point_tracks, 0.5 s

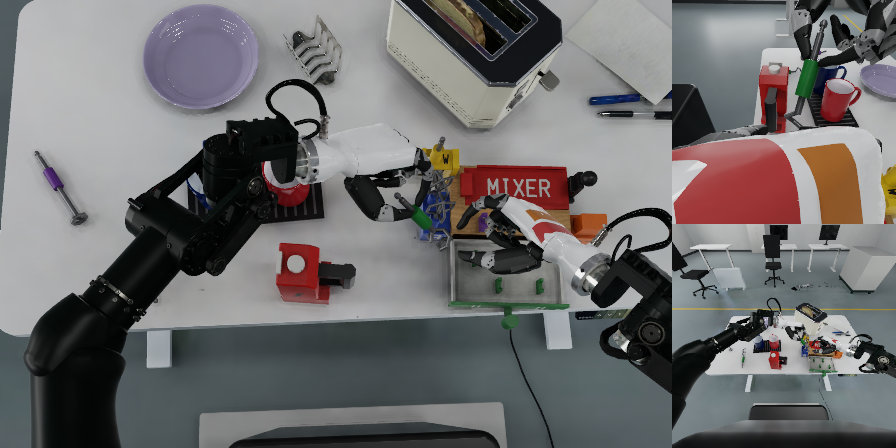R 162 20 886, -92 10 38, 0 -97 25, 28, tips -50 107 196, -57 157 213, -55 106 159, -75 108 152, -96 111 146. L 98 -18 859, 67 71 21, 67 -70 25, 11, tips 35 119 187, 39 164 195, 42 129 142, 58 138 132, 77 146 123. Camera 1075, 0 -26 -97
0: (557.6, 230.8, 0.841)
1: (461.9, 257.8, 0.880)
2: (460.1, 221.5, 0.892)
3: (-0.050, 0.107, 0.196)
4: (-0.057, 0.157, 0.213)
5: (-0.055, 0.106, 0.159)
6: (-0.075, 0.108, 0.152)
7: (-0.096, 0.111, 0.146)
10: (350.9, 139.2, 0.833)
11: (422.3, 201.2, 0.863)
12: (406.5, 218.4, 0.855)
13: (0.035, 0.119, 0.187)
14: (0.039, 0.164, 0.195)
15: (0.042, 0.129, 0.142)
16: (0.058, 0.138, 0.132)
17: (0.077, 0.146, 0.123)

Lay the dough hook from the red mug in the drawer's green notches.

0: (550.0, 229.6, 0.847)
1: (451.6, 250.1, 0.871)
2: (452.9, 209.7, 0.888)
4: (-0.057, 0.156, 0.213)
10: (351.3, 139.3, 0.835)
11: (419.6, 204.5, 0.863)
12: (409.5, 215.5, 0.857)
14: (0.039, 0.165, 0.195)
